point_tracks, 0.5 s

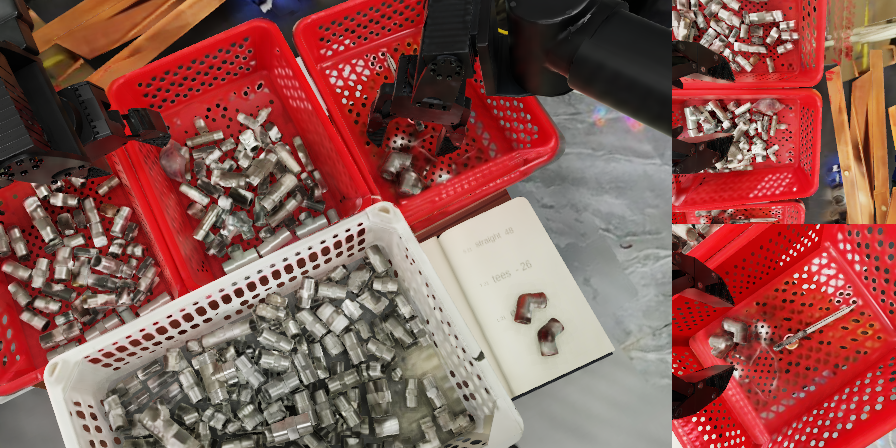R 98 -107 823, -5 32 95, 99 16 0, 45. L -228 -82 687, 7 1 100, 89 -44 -6, 31. Camera 806, 0 -33 -94
0: (425.8, 98.1, 0.709)
1: (385.3, 140.2, 0.823)
2: (432.9, 148.0, 0.823)
10: (79.5, 133.8, 0.567)
11: (152.0, 140.0, 0.686)
12: (112.0, 160.6, 0.689)

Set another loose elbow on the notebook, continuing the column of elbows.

0: (422.2, 102.2, 0.730)
1: (383.2, 147.3, 0.841)
2: (430.3, 156.2, 0.839)
10: (79.1, 133.6, 0.567)
11: (151.9, 139.8, 0.685)
12: (111.4, 160.7, 0.689)
